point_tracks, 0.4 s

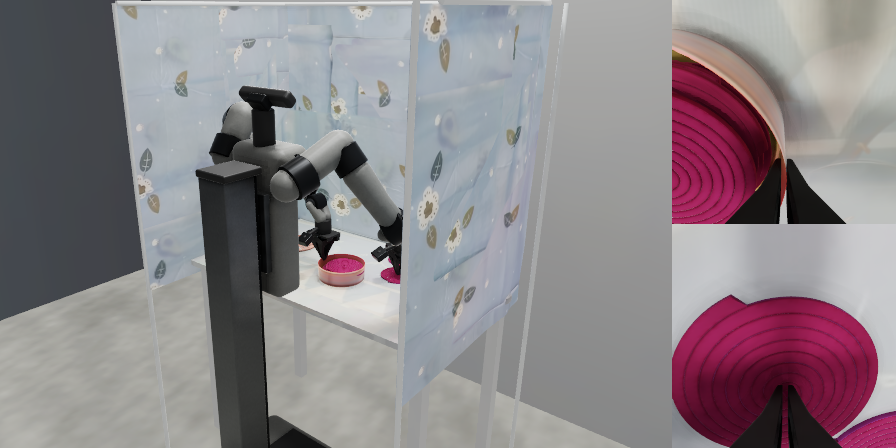R 211 160 1996, -6 88 47, -50 -44 75, 3. L -42 111 2012, 1 94 34, -76 -21 61, 3. Camera 852, 0 -94 -34
0: (402.7, 240.7, 1.939)
1: (400.6, 273.2, 1.987)
2: (396.6, 269.8, 2.005)
10: (323.1, 223.5, 1.971)
11: (321.2, 255.8, 2.019)
12: (326.3, 257.5, 2.005)

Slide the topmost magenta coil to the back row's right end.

0: (393.4, 250.5, 1.894)
1: (391.3, 283.9, 1.940)
2: (387.3, 280.4, 1.958)
10: (323.1, 223.5, 1.971)
11: (321.6, 255.9, 2.018)
12: (326.0, 257.4, 2.006)
